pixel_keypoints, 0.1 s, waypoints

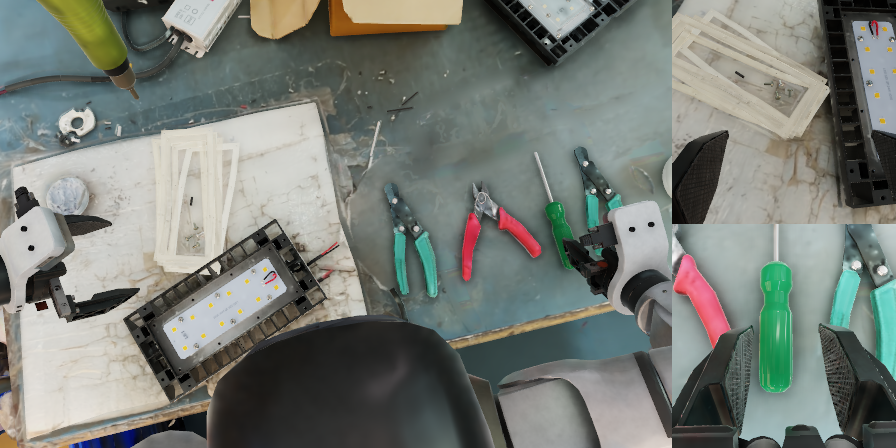R 299 19 640, -16 -46 87, 97 -25 5, 34. L -239 36 575, 68 -14 72, 48 83 -29, 82. Camera 663, 0 -21 -98

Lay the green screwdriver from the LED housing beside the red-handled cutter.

R857618423749544432794517437 L157585501300613499266490501
